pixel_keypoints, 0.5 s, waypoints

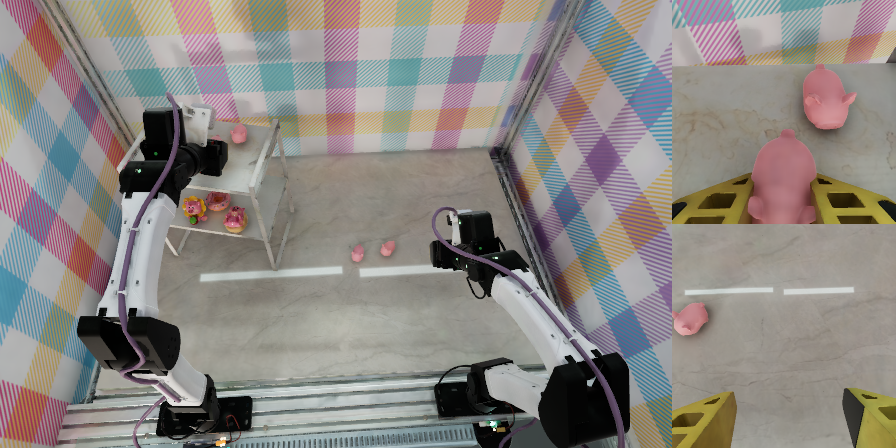R 274 62 957, -4 -8 100, 100 -6 3, 57. L -257 -159 845, 14 -37 92, 99 14 -10, 21. Camera 977, 0 -56 -83

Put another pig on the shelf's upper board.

R633551500597540500631537500 L352407522384392522370390520
